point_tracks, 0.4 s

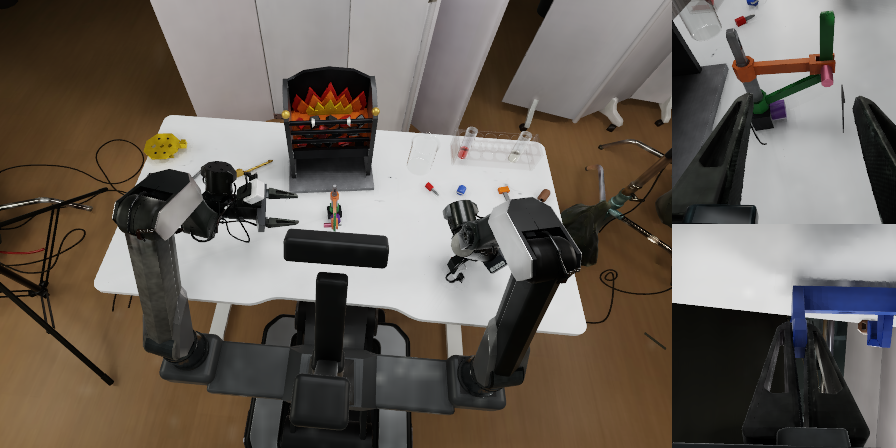R 408 70 954, 72 14 68, -32 -81 50, 7. L -103 -35 904, 98 4 21, 5 93 -37, 60. Camera 902, 1 -50 -87
0: (477.3, 247.8, 0.873)
1: (502.9, 256.9, 0.948)
2: (497.1, 247.8, 0.961)
10: (239.6, 206.6, 0.879)
11: (292.1, 224.7, 0.889)
12: (292.0, 193.8, 0.919)

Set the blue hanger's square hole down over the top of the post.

0: (464.2, 232.8, 0.847)
1: (486.0, 235.5, 0.934)
2: (480.5, 229.3, 0.943)
10: (239.6, 206.5, 0.879)
11: (292.2, 224.6, 0.889)
12: (292.0, 193.7, 0.919)
